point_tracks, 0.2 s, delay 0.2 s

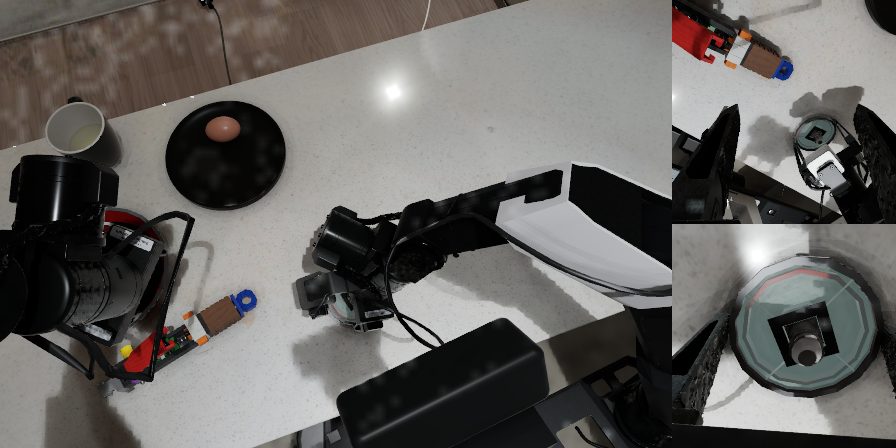R 29 108 702, -24 35 90, -19 -93 31, 88. L -206 64 502, -1 10 100, 38 -92 9, 66. Camera 718, 0 -32 -95
0: (381.1, 274.9, 0.594)
1: (362.6, 330.1, 0.686)
2: (348.1, 261.0, 0.719)
10: (90.1, 287.6, 0.383)
11: (163.6, 246.6, 0.506)
12: (130.9, 320.2, 0.498)

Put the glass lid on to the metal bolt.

0: (380.9, 274.5, 0.594)
1: (363.6, 334.8, 0.683)
2: (347.2, 257.2, 0.721)
10: (89.9, 287.7, 0.383)
11: (163.4, 246.5, 0.506)
12: (130.6, 320.5, 0.498)
